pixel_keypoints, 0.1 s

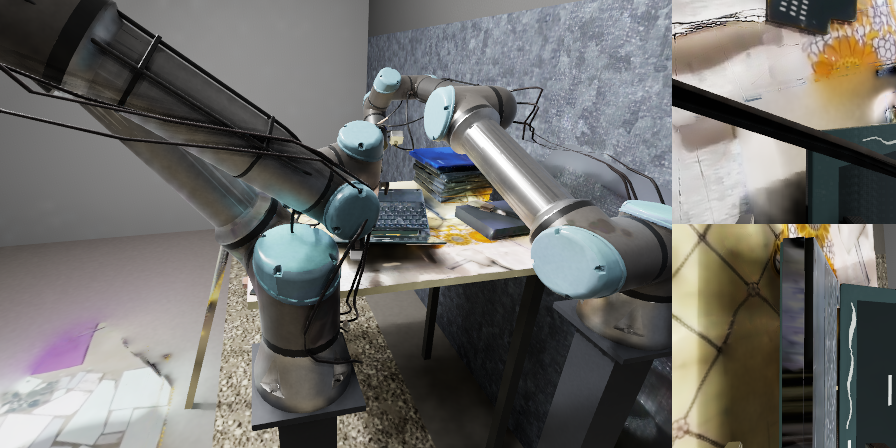R 129 -146 1153, -1 90 -43, -1 -43 -90, 66. L 45 52 850, 1 62 79, 3 -79 62, 50. Camera 462, 0 -91 -41

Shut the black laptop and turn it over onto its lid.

R540415505541467474542439490 L521484500520514503520555497
